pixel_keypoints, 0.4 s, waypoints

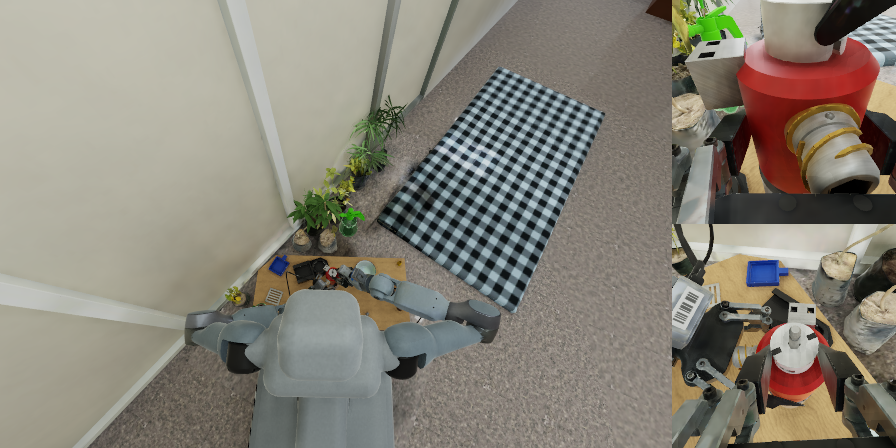R -10 234 1288, -63 -4 77, 48 -80 36, 37. L -7 253 1355, 67 -50 54, 71 65 -28, 68. Camera 1557, 2 -42 -91

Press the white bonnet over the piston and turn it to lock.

R510592492496577508500574496 L482598500502581504495570496
